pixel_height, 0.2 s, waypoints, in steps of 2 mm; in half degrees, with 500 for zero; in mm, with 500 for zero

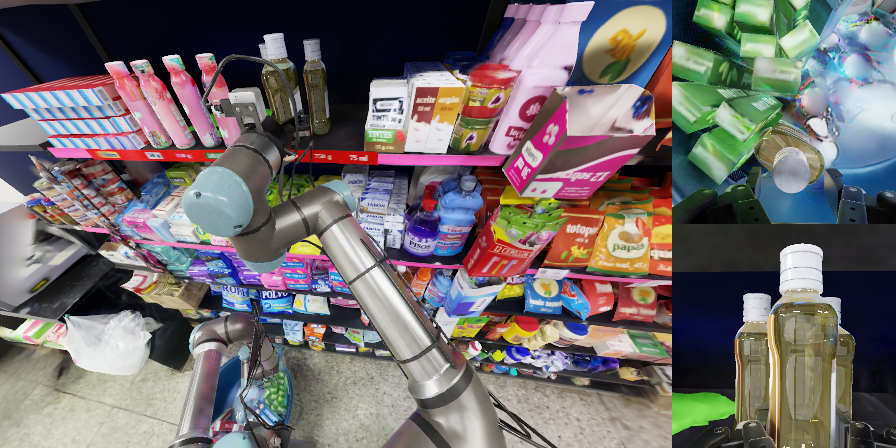R -115 161 505, 14 0 99, 99 0 -14, 52. L -575 1563 345, 0 100 0, -96 0 -26, 56. Camera 1773, -6 70 71, 100 8 0

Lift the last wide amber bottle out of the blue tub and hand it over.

R290115805500500500460 L265367096500500500501
